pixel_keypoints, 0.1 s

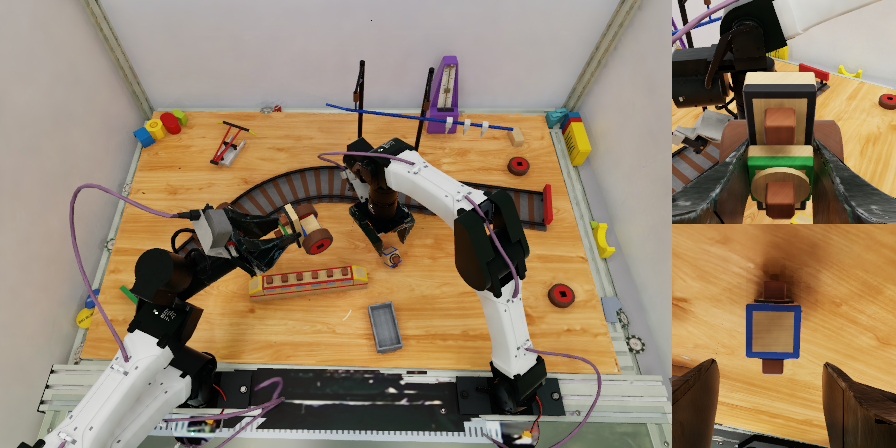R 115 43 1005, 3 54 84, 86 -44 25, 55. L -79 5 743, 84 -54 -1, 48 75 -45, 31. Camera 953, -2 -51 -86

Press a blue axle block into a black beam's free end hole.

R556483501537541500568517501 L390564501458517506447491498
